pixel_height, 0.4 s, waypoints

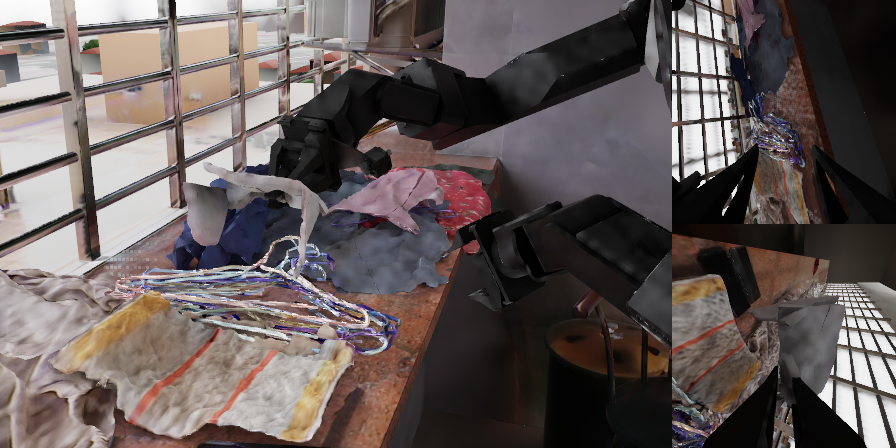R -71 238 798, -46 42 -78, -19 -90 -38, 13. L 171 357 858, -43 53 73, 42 83 -36, 62. Camera 492, 0 32 95, 100 0 0

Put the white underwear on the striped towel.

R272275147504503494487 L467271135500500500499
